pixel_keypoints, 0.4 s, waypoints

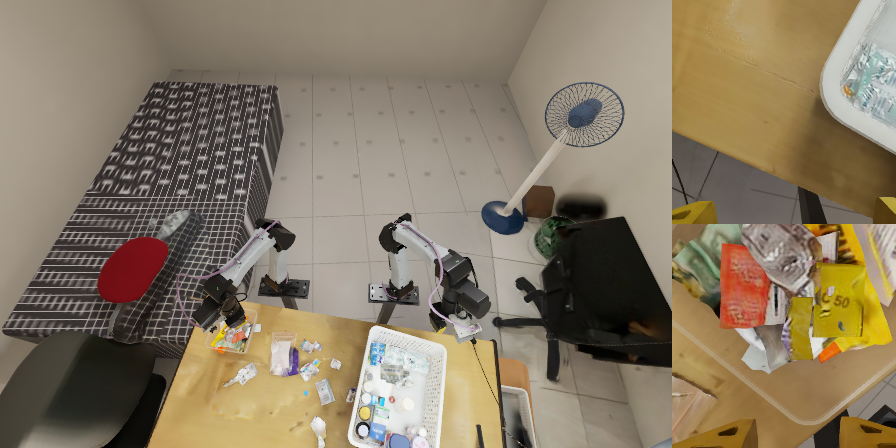R -355 328 1118, -7 57 82, -59 -68 43, 30. L 352 319 988, 11 83 55, -96 23 -15, 55. Camera 1269, 0 -54 -84

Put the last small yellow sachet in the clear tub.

done
